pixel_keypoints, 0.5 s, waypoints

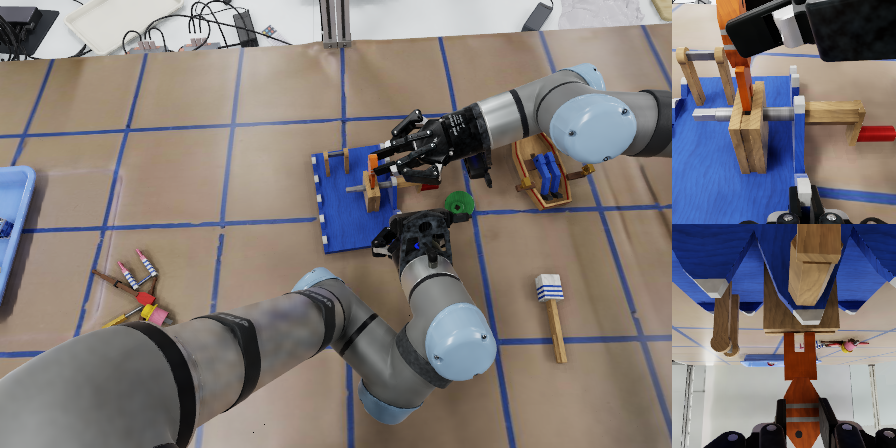R 73 -102 657, -91 28 30, 14 90 -42, 26. L 116 -3 712, -8 -46 89, 99 -14 1, 10. Camera 698, -5 -41 -91

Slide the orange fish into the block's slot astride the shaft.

R614375509542405500544420516 L581550500569497500559498500
